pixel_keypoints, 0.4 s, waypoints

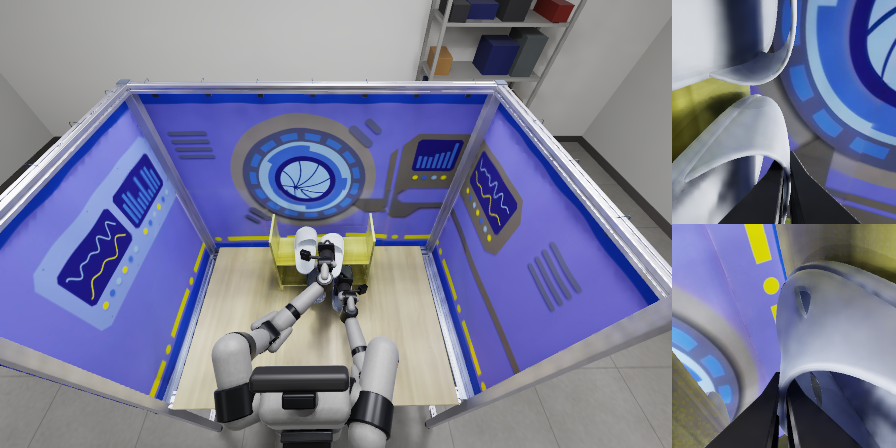R 23 237 1354, -12 -50 86, -23 85 47, 4. L -38 79 1264, 1 -54 84, -4 -84 -54, 3. Camera 1310, 1 -65 -76

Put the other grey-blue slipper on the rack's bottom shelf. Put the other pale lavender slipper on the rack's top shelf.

R505586529503559530502562525 L493538530492514532493516527
